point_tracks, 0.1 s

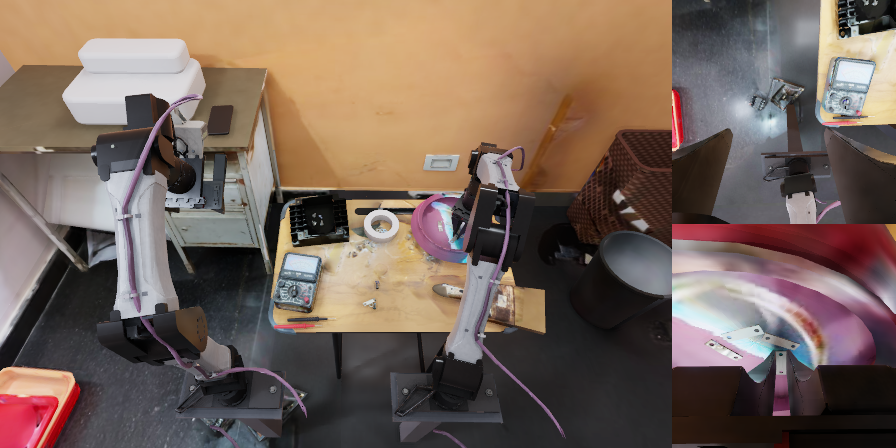R 331 23 1050, 2 59 81, 77 51 -39, 9. L -266 -35 754, 4 10 99, 100 3 -5, 87. Camera 905, -3 -57 -82
0: (469.8, 204.8, 0.953)
1: (453.6, 229.9, 1.056)
2: (463.3, 235.5, 1.044)
10: (170.1, 195.2, 0.635)
11: (226.3, 206.6, 0.751)
12: (172.2, 205.3, 0.756)

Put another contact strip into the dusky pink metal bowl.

0: (470.9, 203.2, 0.946)
1: (451.9, 226.4, 1.053)
2: (466.5, 235.0, 1.036)
10: (170.1, 195.2, 0.634)
11: (226.3, 206.5, 0.751)
12: (172.2, 205.1, 0.756)
